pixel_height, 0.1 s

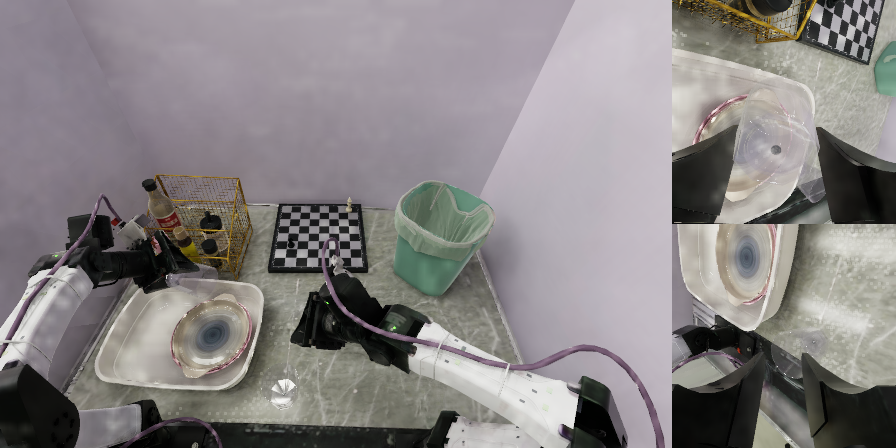R -54 614 273, -62 66 42, 77 60 19, 35. L -360 607 421, 39 67 63, 79 -59 15, 72. Camera 803, 2 71 70, 100 -2 0

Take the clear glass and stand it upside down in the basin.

R307346172499509465501 L165277195489500518460
